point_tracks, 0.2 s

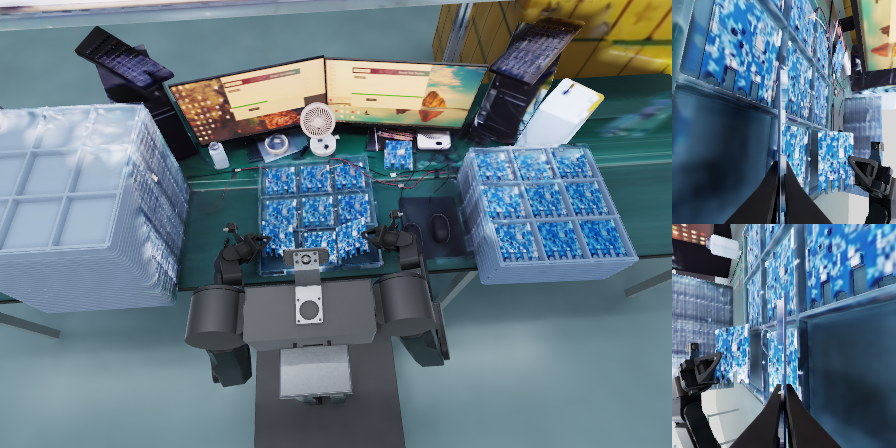R 97 36 1282, -81 -15 57, 48 39 79, 3. L -233 52 1273, 63 -35 69, 49 -51 -71, 3. Camera 1250, -1 -46 -89
0: (395.9, 240.8, 1.214)
1: (363.0, 233.4, 1.273)
2: (365.8, 235.8, 1.291)
10: (238.8, 253.5, 1.190)
11: (268.7, 237.7, 1.264)
12: (266.2, 241.0, 1.281)

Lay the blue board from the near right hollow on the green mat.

0: (392.3, 234.2, 1.211)
1: (359.0, 224.5, 1.262)
2: (360.9, 226.8, 1.278)
10: (231.1, 249.5, 1.188)
11: (254.5, 228.2, 1.270)
12: (252.8, 231.7, 1.284)
